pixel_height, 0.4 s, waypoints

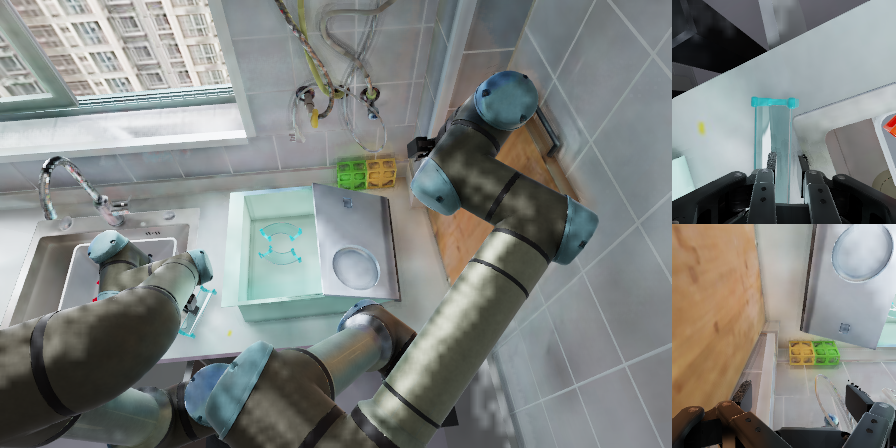R 196 629 566, -5 87 49, -100 -1 -8, 88. L -413 1036 397, 28 96 -8, -92 29 28, 22. Camera 1266, -2 84 54, 100 2 0

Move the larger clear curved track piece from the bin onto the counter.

L186304268500500500499
